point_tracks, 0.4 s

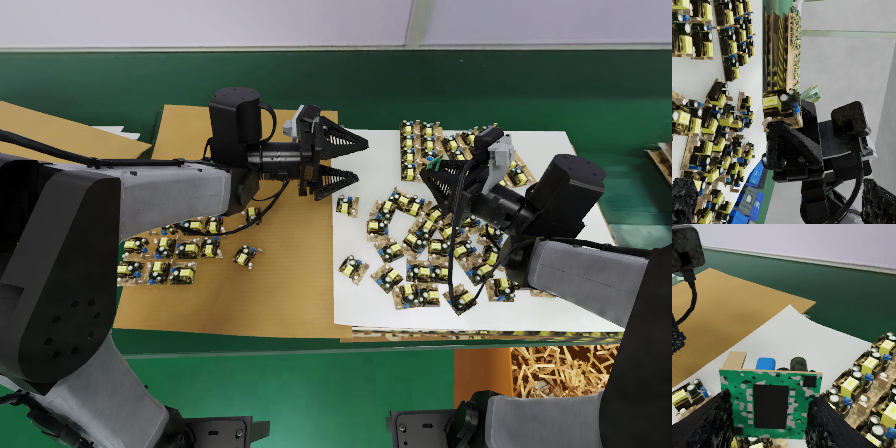R 159 -87 535, -67 -54 51, 74 -49 46, 35. L 30 -98 517, 98 -3 18, 14 -50 -86, 80. Camera 523, 1 -49 -87
0: (501.9, 208.4, 0.474)
1: (423.1, 177.9, 0.522)
2: (443.4, 163.9, 0.548)
10: (278.0, 161.5, 0.495)
11: (361.8, 139.2, 0.475)
12: (349.5, 181.2, 0.560)

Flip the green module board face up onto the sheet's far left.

0: (497.5, 203.9, 0.469)
1: (422.1, 167.3, 0.507)
2: (428.9, 160.1, 0.515)
10: (293.7, 159.2, 0.505)
11: (376.0, 138.9, 0.466)
12: (367.3, 181.3, 0.552)
